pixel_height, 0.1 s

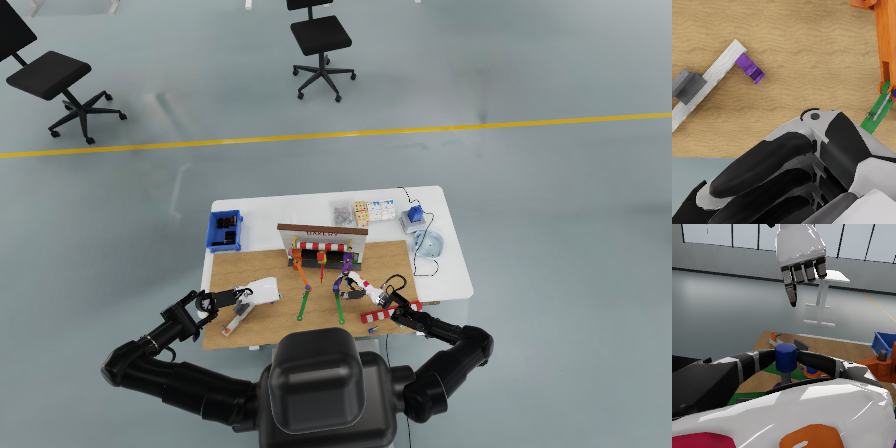R -3 1065 330, -97 8 -21, -22 -9 97, 14, tips -24 126 187, -26 163 194, -32 130 140, -50 131 137, -69 135 136. L -229 1088 301, 3 99 11, 99 -5 12, 22, tips 25 125 189, 26 169 194, 33 132 138, 50 134 137, 68 137 134. Camera 1314, 0 87 49, 100 0 0

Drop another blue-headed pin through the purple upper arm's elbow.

R335288247500500500486t500500500 L272298226500500500506t500500500i500500500
